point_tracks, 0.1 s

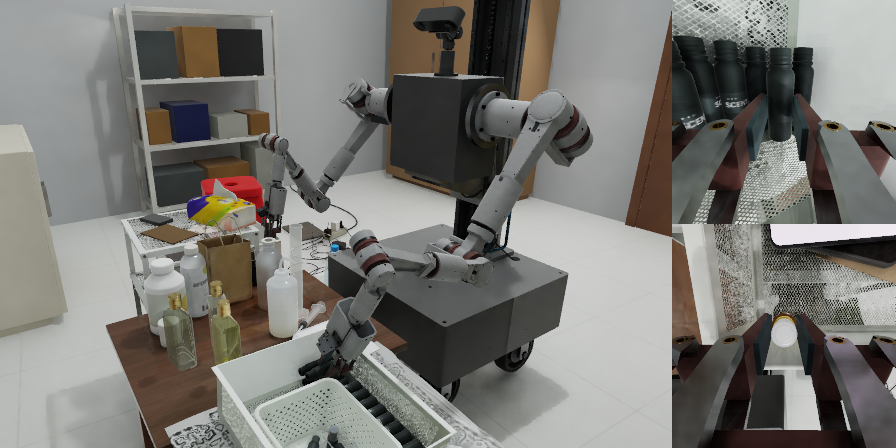R -215 63 1540, -16 96 25, -52 -29 80, 23. L -18 297 1003, -29 67 68, -50 -72 49, 22. Camera 672, 0 -94 -34
0: (273.5, 207.6, 1.510)
1: (271.6, 246.0, 1.523)
2: (266.2, 241.6, 1.557)
10: (345.0, 337.1, 0.921)
11: (322.7, 358.0, 1.013)
12: (332.4, 375.3, 0.992)

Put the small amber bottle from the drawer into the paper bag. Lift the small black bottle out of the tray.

0: (273.6, 197.6, 1.500)
1: (270.3, 236.1, 1.513)
2: (265.7, 232.5, 1.542)
10: (346.5, 326.2, 0.905)
11: (324.3, 349.9, 0.996)
12: (332.5, 364.3, 0.979)
